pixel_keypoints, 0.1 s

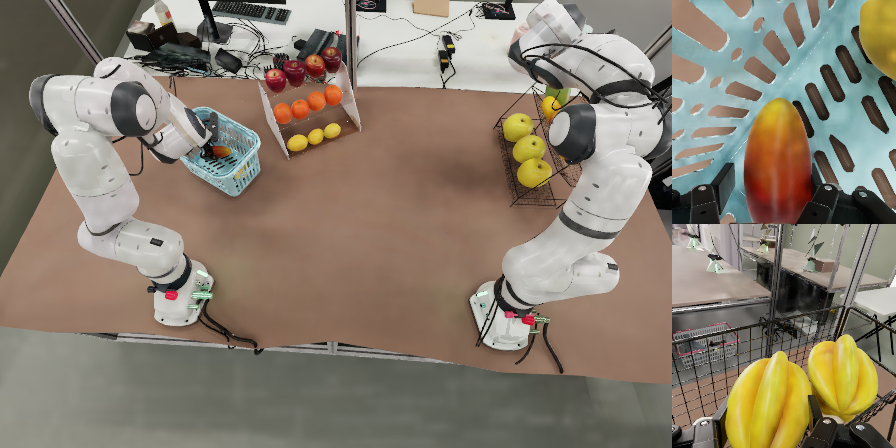R 818 -364 980, 67 73 13, -60 64 -48, 62. L -497 -300 1337, 13 23 97, 12 96 -24, 65. Camera 1112, 1 -44 -90

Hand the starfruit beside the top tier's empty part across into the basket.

R747274500771315490768325510 L365370498380403499380379497
